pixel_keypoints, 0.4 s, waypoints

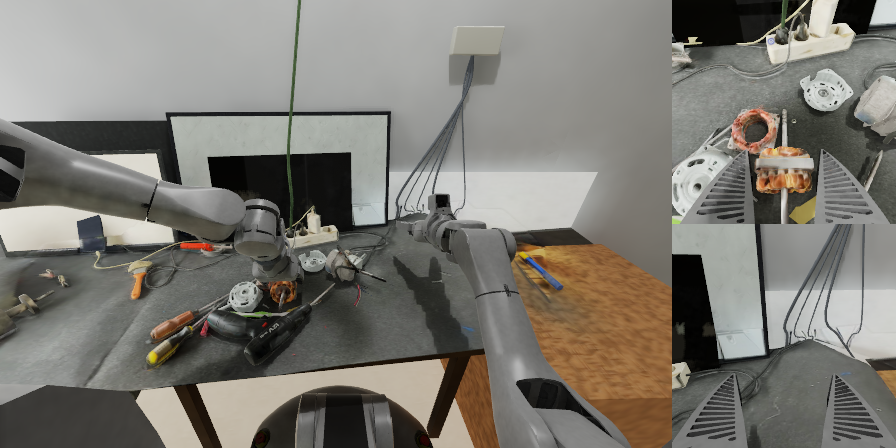R 262 1 870, 1 -9 100, 100 2 -1, 119. L -146 160 758, -4 46 88, 100 -2 6, 88. Base. Camera 563, 1 -87 -49

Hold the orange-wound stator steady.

R593507500561500500601501500 L442565500460585499436586501 B500500500
